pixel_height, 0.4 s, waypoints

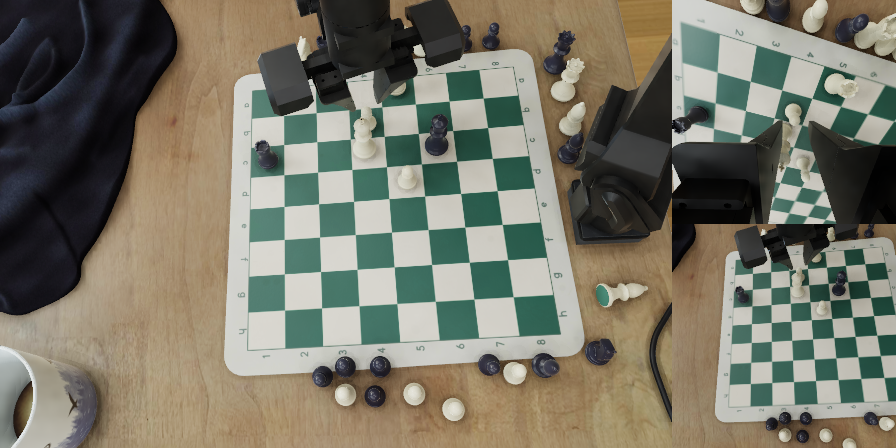R -22 507 328, 0 100 0, 96 0 29, 24. Camera 563, -10 93 35, 99 10 0

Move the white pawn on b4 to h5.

R366110034500499500501
